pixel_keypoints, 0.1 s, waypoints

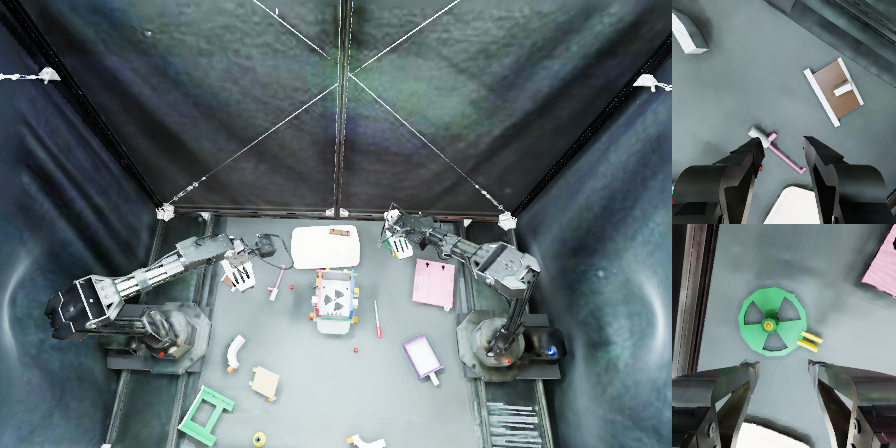R 184 62 1308, 2 29 96, 25 92 -29, 39. L -271 149 1129, -2 44 90, -49 -79 37, 30. Camera 1254, 2 -44 -90

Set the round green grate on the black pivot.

R560505505556508506559538500 L396556500400566501409592498
